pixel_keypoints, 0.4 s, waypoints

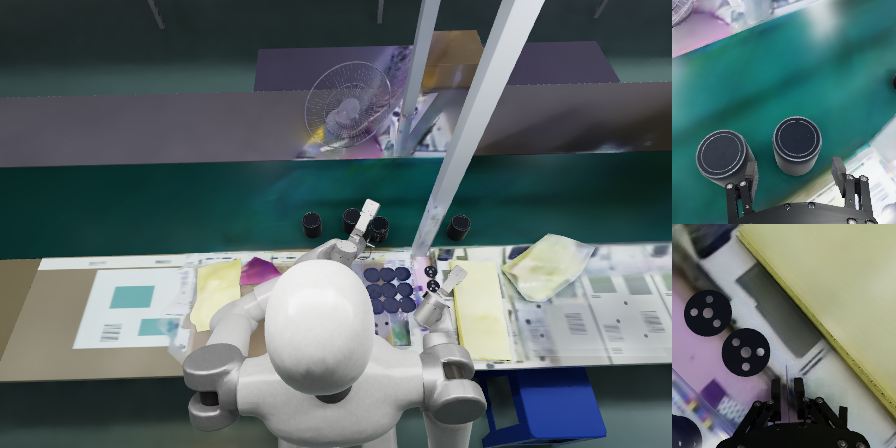R 344 258 1260, 34 7 94, 77 55 -32, 12. L 118 13 1251, 39 -32 86, 88 39 -25, 70. Camera 1235, -1 -50 -86

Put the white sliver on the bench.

R597621501597612499603617503 L523525500548515499522497501
